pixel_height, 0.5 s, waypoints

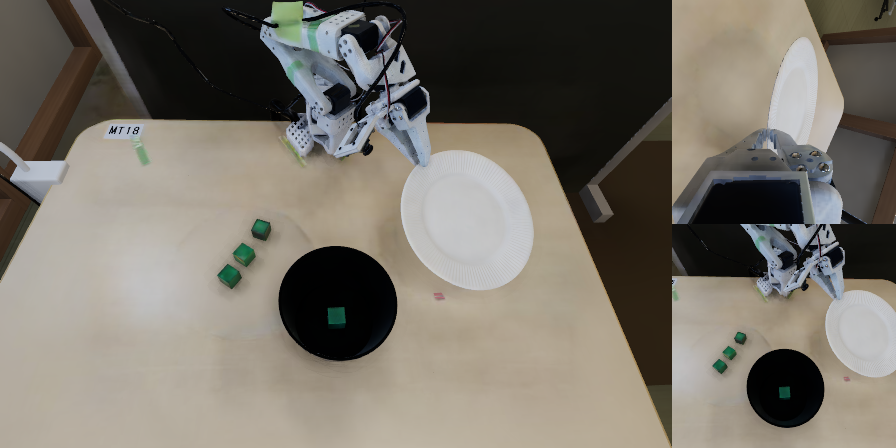R 125 327 308, 54 67 -51, 48 -74 -48, 2. Camera 456, 3 84 54, 100 -4 0

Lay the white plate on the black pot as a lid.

R402187134474532481498
